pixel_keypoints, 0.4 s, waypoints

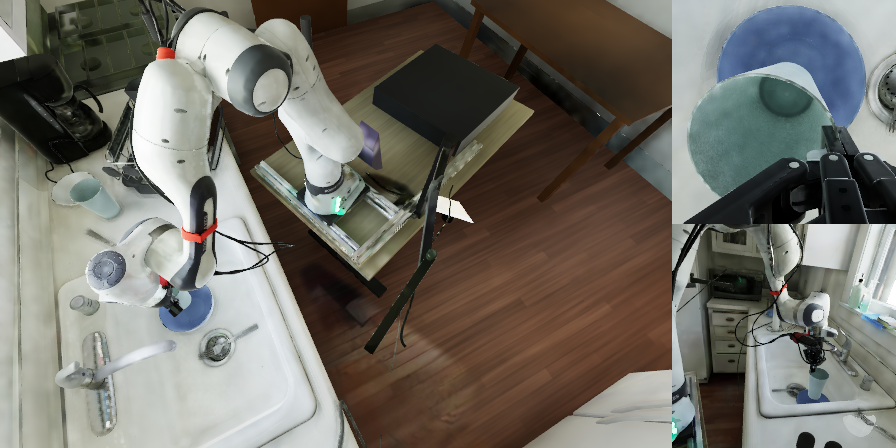R -447 210 872, -12 37 92, 73 66 -18, 3. Camera 904, 0 -48 -87

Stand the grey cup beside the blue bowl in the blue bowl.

R324608520338616516342621518
